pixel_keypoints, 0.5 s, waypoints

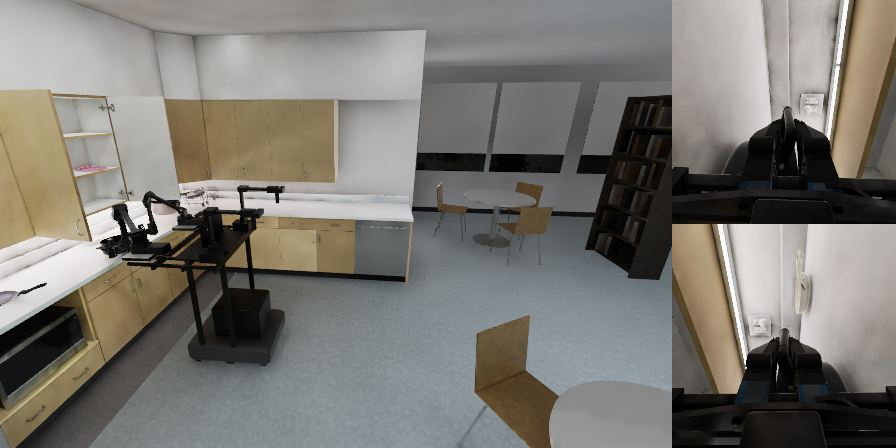R -1814 77 2864, -99 -1 14, 4 94 34, 13. L -1847 190 2529, -100 1 2, -2 -95 -32, 15. Camera 1136, 0 -94 -33

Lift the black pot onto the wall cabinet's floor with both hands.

R303482463291480465291481462 L272502459257501461257503458
